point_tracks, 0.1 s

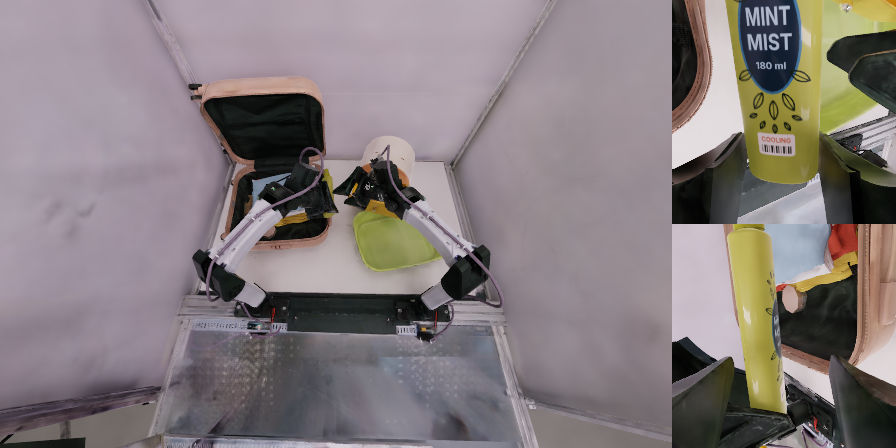R 23 -100 845, -69 -22 69, 57 42 70, 64. L -24 -50 833, 47 -5 88, 84 -28 -46, 44. Camera 969, 0 -49 -87
0: (369.6, 200.7, 0.762)
1: (335.7, 189.0, 0.815)
2: (349.0, 201.2, 0.874)
10: (309.3, 209.4, 0.727)
11: (336.7, 206.6, 0.819)
12: (321.4, 212.3, 0.848)

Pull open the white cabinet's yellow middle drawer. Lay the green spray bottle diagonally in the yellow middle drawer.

0: (363.2, 196.9, 0.768)
1: (329.0, 186.4, 0.816)
2: (341.1, 197.3, 0.874)
10: (309.3, 209.4, 0.727)
11: (331.4, 208.6, 0.829)
12: (326.5, 210.4, 0.838)
